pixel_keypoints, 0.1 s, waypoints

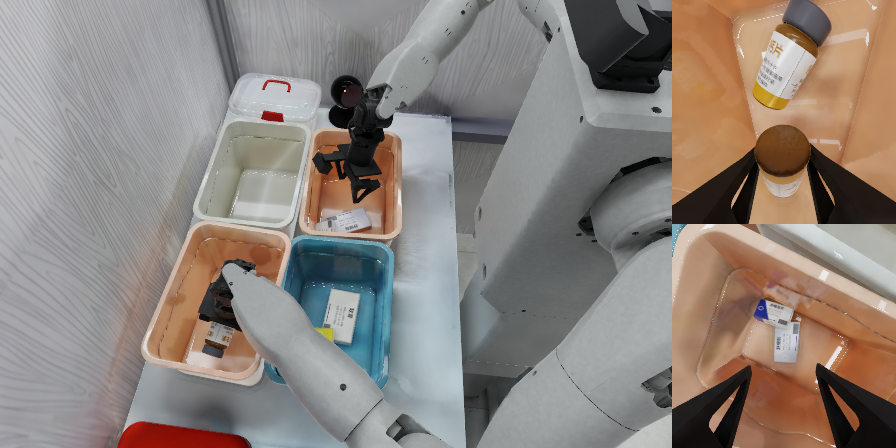R 33 -86 1093, -21 66 72, -37 -74 56, 77. L -235 204 997, -26 48 84, 93 34 10, 49. Camera 1030, 0 -55 -84

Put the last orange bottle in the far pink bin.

R526417538523491544510442542 L393626526402660522374647522
